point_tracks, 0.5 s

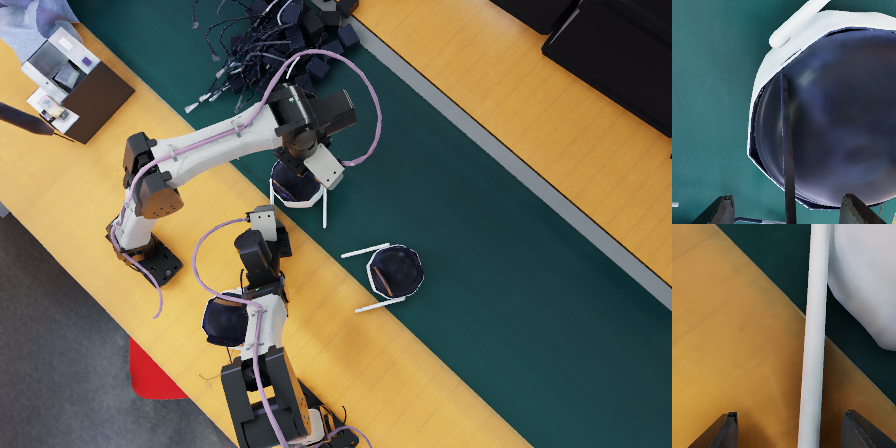R -159 1 970, -7 -61 79, 99 -12 0, 38. L -64 -142 875, 0 12 99, -65 75 -9, 38. Camera 983, -2 -12 -99
0: (266.6, 258.5, 0.876)
1: (257.5, 226.0, 0.970)
2: (281.7, 223.0, 0.970)
10: (301.5, 140.1, 0.756)
11: (297.4, 168.2, 0.873)
12: (315.2, 148.2, 0.878)

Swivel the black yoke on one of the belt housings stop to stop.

0: (268.9, 256.7, 0.878)
1: (264.8, 223.5, 0.972)
2: (278.0, 221.8, 0.971)
10: (300.5, 139.5, 0.757)
11: (302.2, 161.5, 0.875)
12: (308.3, 154.7, 0.877)
